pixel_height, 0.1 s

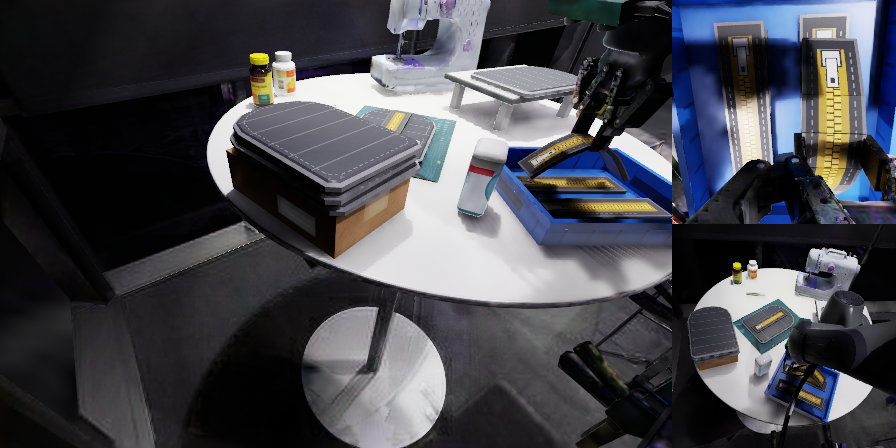R 372 184 440, 2 100 -1, 0 1 100, 43. Camera 273, 2 63 78, 100 -4 0

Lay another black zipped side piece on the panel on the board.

R588136091501500500460
